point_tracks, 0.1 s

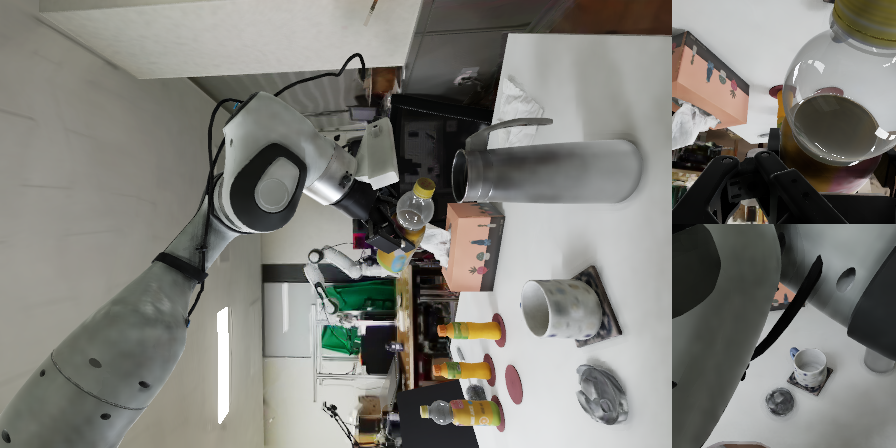R 128 15 589, 74 47 49, -5 75 -65, 61. Camera 386, -100 2 7
0: (360.4, 198.3, 0.531)
1: (405.1, 215.5, 0.615)
2: (409.4, 250.2, 0.563)

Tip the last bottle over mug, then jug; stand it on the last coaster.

0: (362.0, 186.6, 0.530)
1: (404.6, 214.9, 0.606)
2: (407.0, 231.8, 0.578)
